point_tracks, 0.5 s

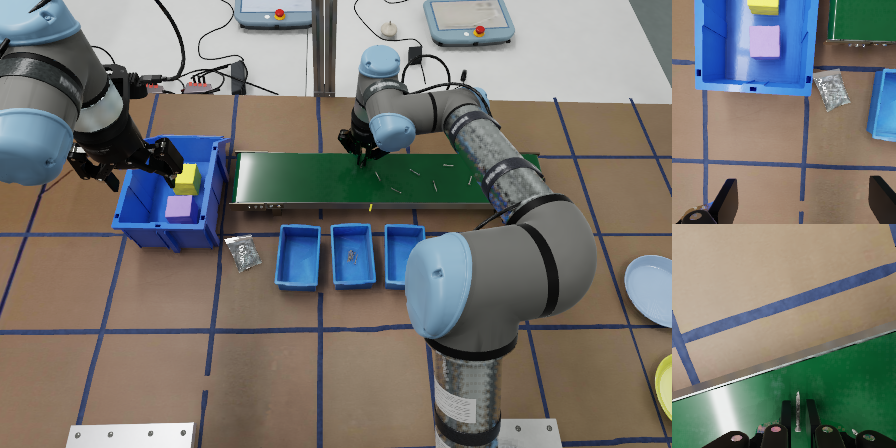R 67 -162 1096, -3 46 89, 95 28 -11, 13. L -312 -63 710, -1 45 90, 100 -6 4, 88. Camera 915, 2 -46 -89
0: (366.9, 128.9, 0.990)
1: (356.3, 158.3, 1.098)
2: (368.9, 161.7, 1.094)
10: (112.8, 140.3, 0.602)
11: (178.9, 183.7, 0.712)
12: (112.2, 187.5, 0.707)

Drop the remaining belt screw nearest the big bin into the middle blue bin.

0: (366.9, 130.1, 0.993)
1: (356.3, 159.1, 1.102)
2: (368.9, 162.6, 1.098)
